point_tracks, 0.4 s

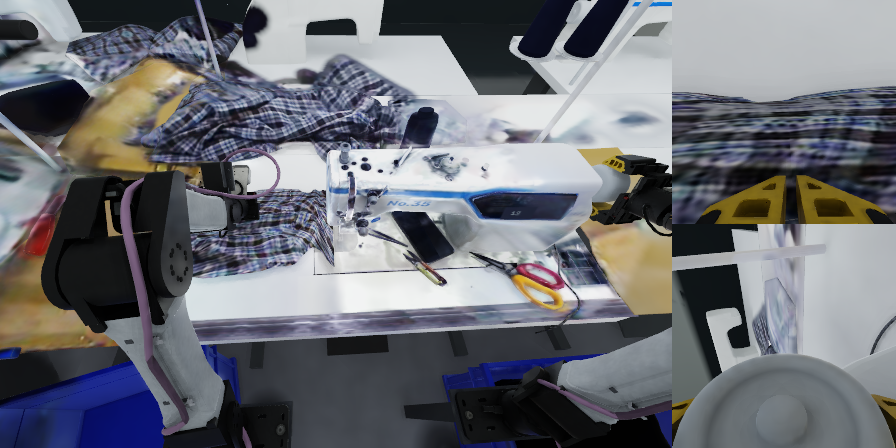R 572 -90 591, -18 -53 83, -1 84 54, 79. L -240 -55 730, -5 -18 98, 100 -2 5, 5. Camera 596, 3 -57 -82
0: (664.7, 209.3, 0.492)
1: (612.3, 160.2, 0.565)
2: (588.1, 202.5, 0.618)
10: (231.8, 209.0, 0.613)
11: (251.1, 203.5, 0.731)
12: (241.7, 203.6, 0.730)

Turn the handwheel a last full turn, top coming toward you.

0: (655.4, 219.7, 0.505)
1: (630.5, 156.2, 0.529)
2: (595.1, 184.5, 0.603)
